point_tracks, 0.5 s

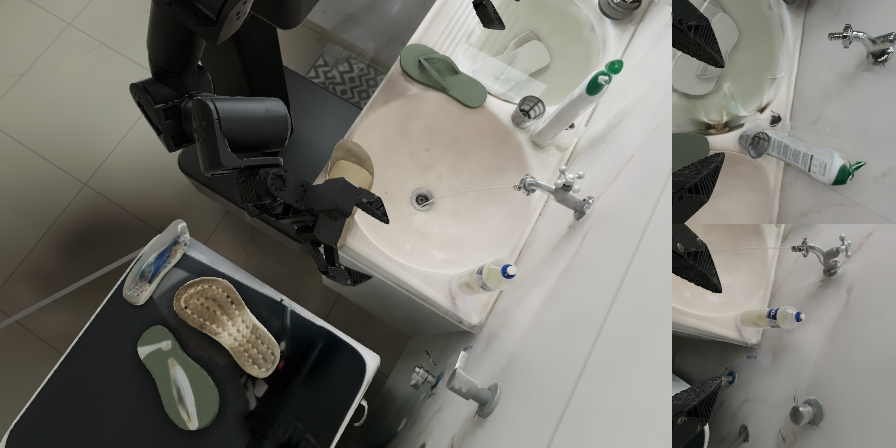R 86 51 769, 76 41 50, -30 91 -28, 95. L 391 -443 995, 64 59 50, -46 81 -36, 95. Camera 996, 1 -26 -96
0: (332.5, 225.1, 0.708)
1: (395.4, 223.1, 0.785)
2: (377.2, 285.8, 0.753)
10: (487.8, -24.6, 0.935)
11: (505.0, 39.6, 0.974)
12: (521.9, 5.8, 1.015)

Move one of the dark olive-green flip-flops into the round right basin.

10: (432.7, 13.2, 0.980)
11: (443.2, 74.5, 1.039)
12: (465.4, 39.2, 1.069)
